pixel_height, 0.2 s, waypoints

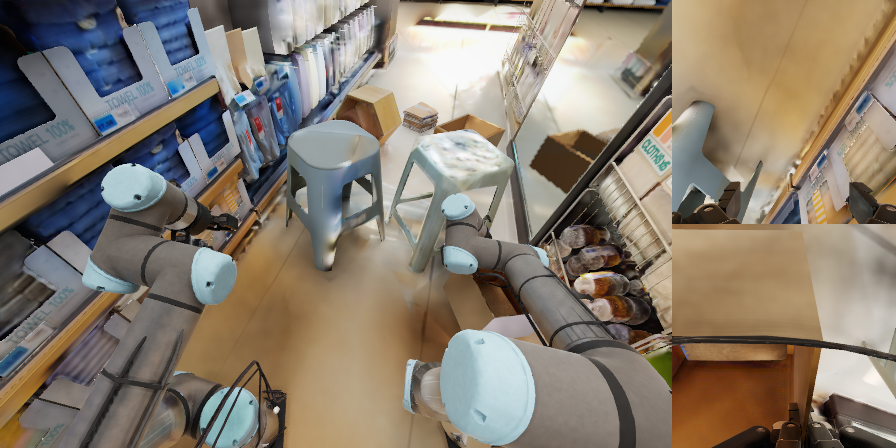R 494 723 525, 62 79 6, -13 3 99, 4. L -319 531 475, -2 87 49, -100 1 -6, 87. Camera 969, 0 73 68, 100 1 0

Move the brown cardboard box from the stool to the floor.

R488274196499511498496
